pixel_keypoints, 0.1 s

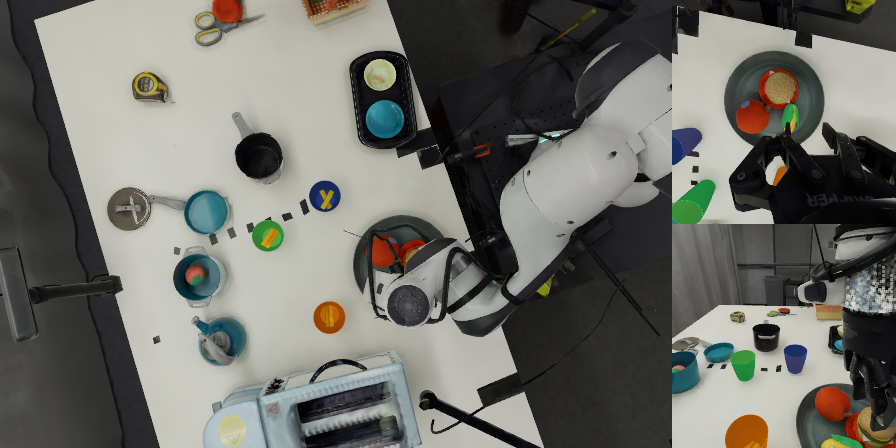R 169 149 1202, 15 4 99, 48 87 -11, 52. Camera 1369, 0 -8 -100

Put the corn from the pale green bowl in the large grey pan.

R598577470580556473595594475
